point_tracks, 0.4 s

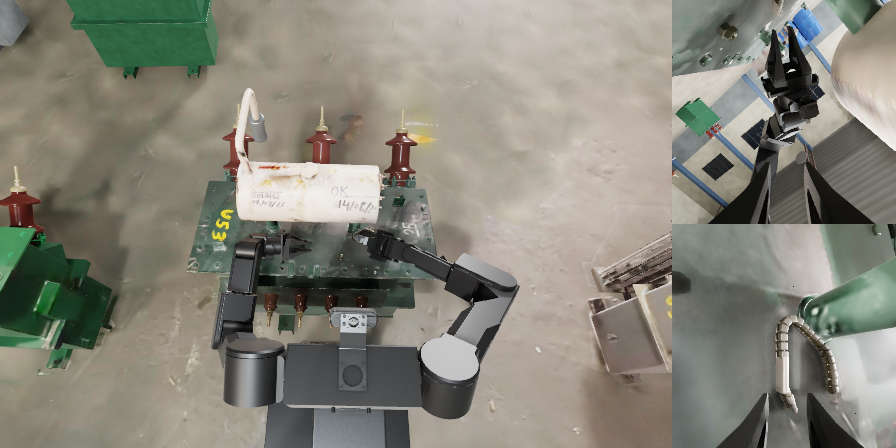R 121 66 1354, -41 -10 91, 29 -96 3, 25. L -92 75 1245, 99 3 15, 6 -97 -22, 22. Camera 1251, 2 -47 -88
0: (387.4, 247.5, 1.245)
1: (367.9, 248.4, 1.353)
2: (371.5, 236.5, 1.354)
10: (271.2, 245.9, 1.227)
11: (308.4, 240.5, 1.240)
12: (307.8, 252.7, 1.249)

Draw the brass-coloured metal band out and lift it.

0: (385.7, 248.8, 1.250)
1: (366.2, 249.7, 1.358)
2: (369.9, 237.7, 1.359)
10: (271.2, 245.9, 1.227)
11: (308.4, 240.4, 1.240)
12: (307.8, 252.7, 1.249)
